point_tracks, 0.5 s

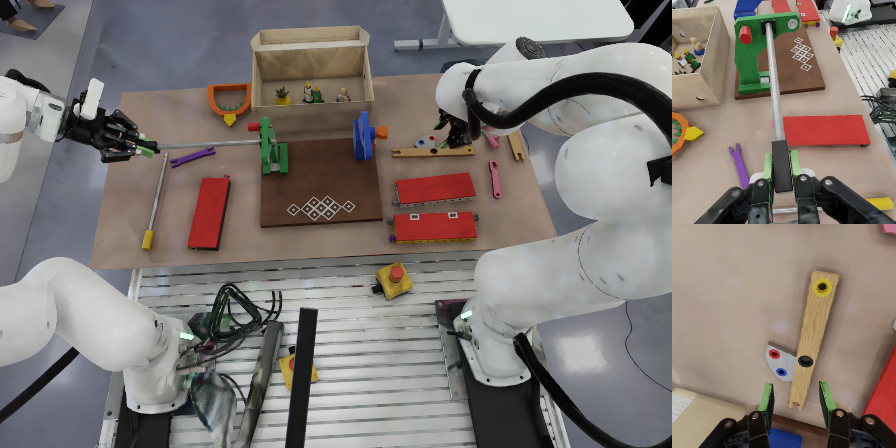R 282 -235 1068, -25 27 93, 21 95 -22, 51. L -438 -177 934, 77 24 59, 4 90 -43, 17. Camera 939, -1 -43 -90
0: (466.4, 112.0, 0.956)
1: (438.0, 124.1, 1.075)
2: (445.2, 148.0, 1.060)
10: (90.0, 128.5, 0.864)
11: (146.9, 154.8, 0.926)
12: (149.4, 141.8, 0.942)

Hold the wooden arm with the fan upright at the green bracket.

0: (465.6, 107.5, 0.957)
1: (446.3, 125.3, 1.081)
2: (451.8, 147.5, 1.056)
10: (90.0, 128.5, 0.864)
11: (147.6, 151.7, 0.930)
12: (148.9, 144.6, 0.938)
